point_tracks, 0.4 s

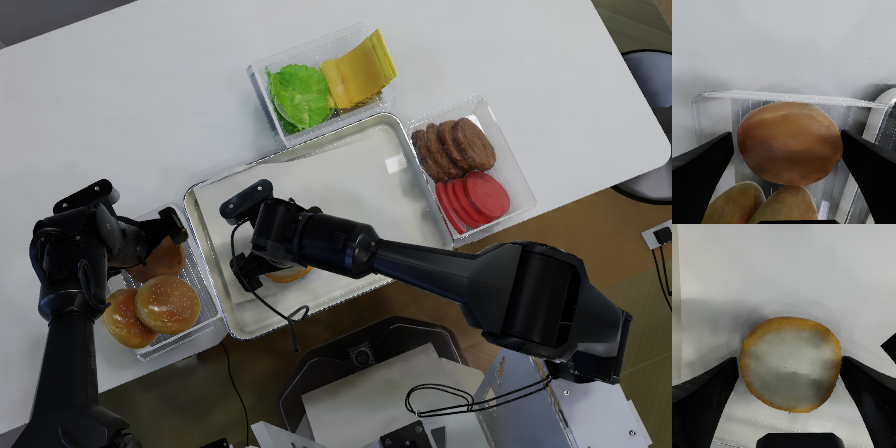R -81 42 735, -11 15 98, 83 -54 17, 100. L -287 38 727, -6 12 99, 87 -48 11, 100. Camera 756, 0 -17 -98
0: (282.6, 243.0, 0.617)
1: (249.3, 273.1, 0.725)
2: (315.4, 230.3, 0.745)
10: (114.2, 242.5, 0.608)
11: (181.8, 230.0, 0.734)
12: (109.7, 268.6, 0.721)

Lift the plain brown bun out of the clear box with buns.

0: (282.8, 243.1, 0.618)
1: (250.0, 272.7, 0.726)
2: (314.7, 230.8, 0.746)
10: (118.2, 245.3, 0.613)
11: (184.5, 235.3, 0.739)
12: (113.3, 271.5, 0.725)
